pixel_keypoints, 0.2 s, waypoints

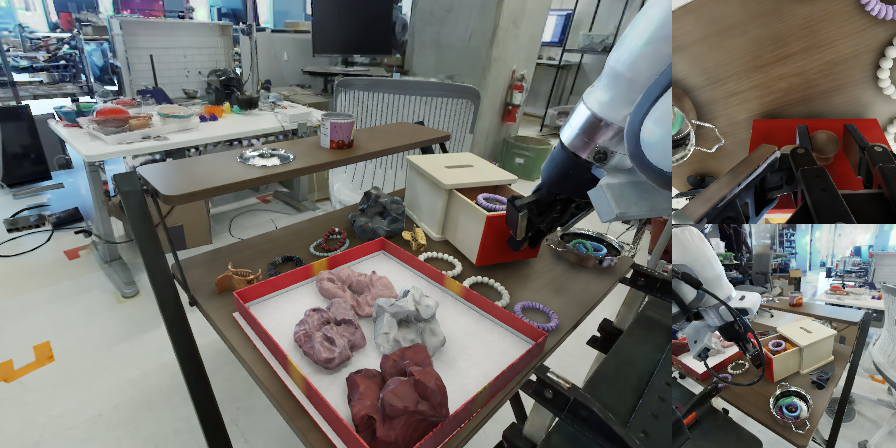R 280 25 578, -14 68 72, -95 11 -29, 30. Camera 336, 4 -89 -46

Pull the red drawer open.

R733430499703519501671527496
